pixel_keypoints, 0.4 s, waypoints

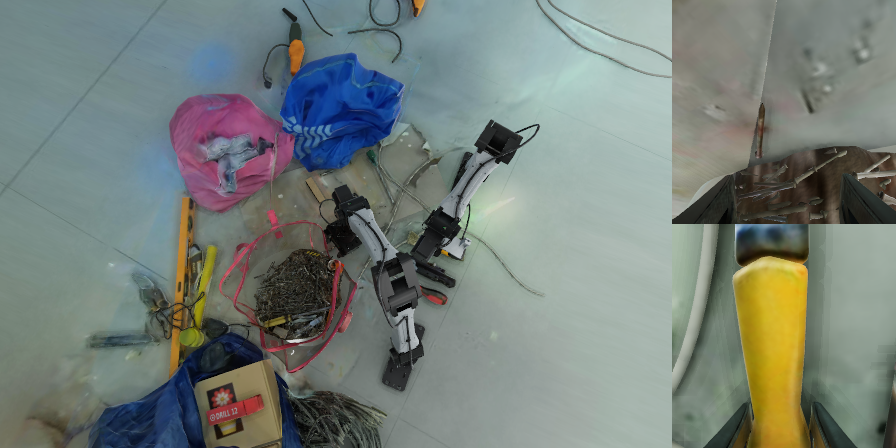R 309 69 1304, 14 32 94, -41 88 -24, 30. L -2 75 1267, -32 50 81, 59 77 -25, 54. Camera 1281, 0 -29 -96

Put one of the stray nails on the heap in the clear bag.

R599515500596527497594536503 L513512521505553515493530515
